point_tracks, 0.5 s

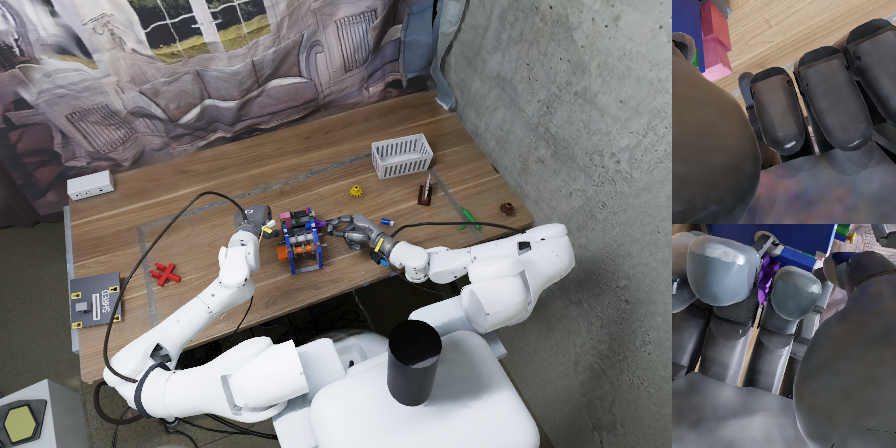R -22 19 1313, -98 19 6, 2 42 -91, 0, tips -40 -162 224, -40 -167 224, -8 -128 156, 13 -124 144, 20 -139 139. L -192 6 1311, 16 39 91, -46 -79 41, 39, tips -56 148 226, -54 194 226, -16 144 139, 0 148 130, 17 150 127. Camera 1238, 0 -55 -83
0: (368.3, 222.7, 1.305)
1: (328.5, 228.9, 1.322)
2: (328.6, 231.7, 1.303)
3: (-0.040, -0.162, 0.224)
4: (-0.040, -0.167, 0.224)
5: (-0.008, -0.128, 0.156)
6: (0.013, -0.124, 0.144)
7: (0.020, -0.139, 0.139)
10: (258.6, 209.2, 1.202)
11: (267.5, 218.2, 1.323)
12: (275.4, 234.0, 1.299)
13: (-0.056, 0.148, 0.226)
14: (-0.054, 0.194, 0.226)
15: (-0.016, 0.144, 0.139)
16: (0.000, 0.148, 0.130)
17: (0.017, 0.150, 0.127)

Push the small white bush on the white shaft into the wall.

0: (368.3, 222.7, 1.305)
1: (328.5, 228.8, 1.322)
2: (328.6, 231.7, 1.303)
3: (-0.040, -0.162, 0.225)
4: (-0.040, -0.166, 0.224)
10: (238.9, 231.2, 1.242)
11: (252.7, 232.6, 1.365)
12: (263.0, 247.6, 1.342)
